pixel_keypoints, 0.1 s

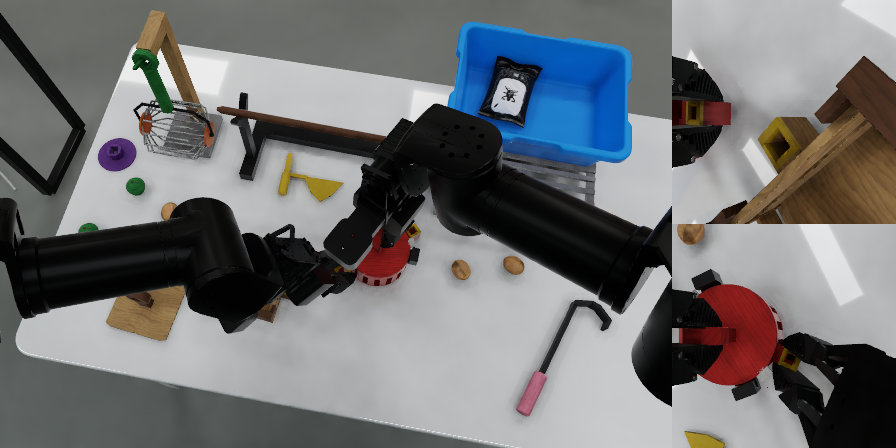R 71 21 861, 0 39 92, -80 -55 23, 14. L 6 84 908, 43 10 89, -51 -79 34, 20. Camera 896, 0 -39 -92

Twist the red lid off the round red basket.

R551471501550524504539515499 L469572500499565498508584502
